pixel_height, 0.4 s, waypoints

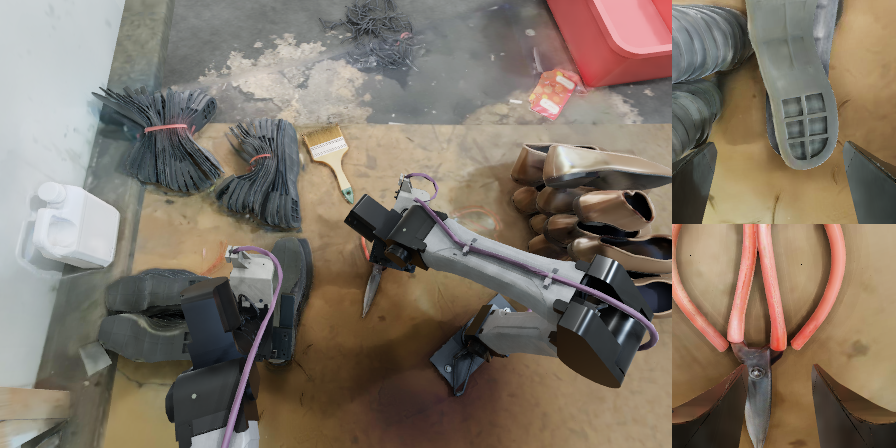R 115 769 192, 10 94 32, 96 -1 -27, 39. L -128 660 43, 5 88 48, 100 -1 -8, 77. Camera 821, 0 95 33, 100 0 0

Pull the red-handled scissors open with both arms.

R404242056485501510501 L270316155499500501501
